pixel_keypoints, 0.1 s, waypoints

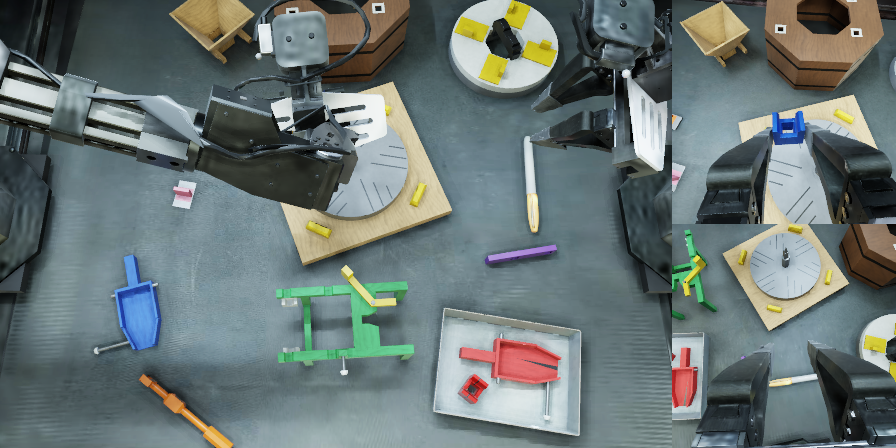R 205 -102 579, -64 15 75, 15 -93 32, 29. L -35 -136 669, -9 -48 87, 99 -15 1, 27. Camera 722, 0 -33 -94

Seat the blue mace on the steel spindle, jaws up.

R830283495699378494702308497 L513426493511344483493347483
